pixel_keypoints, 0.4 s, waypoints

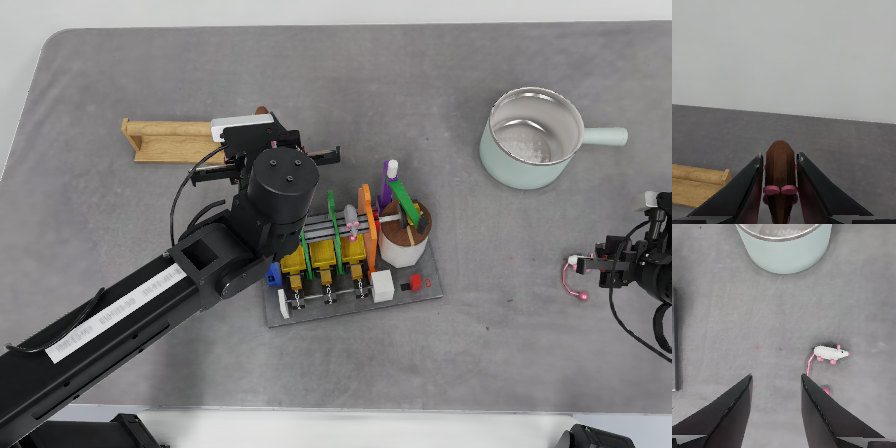R 352 35 689, -8 -21 98, 100 4 9, 27. L -90 -125 670, -14 -76 64, 99 -15 3, 17. Camera 866, -3 -41 -91

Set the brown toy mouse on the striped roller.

R838583500754539500793541500 L467508485464396487448400487
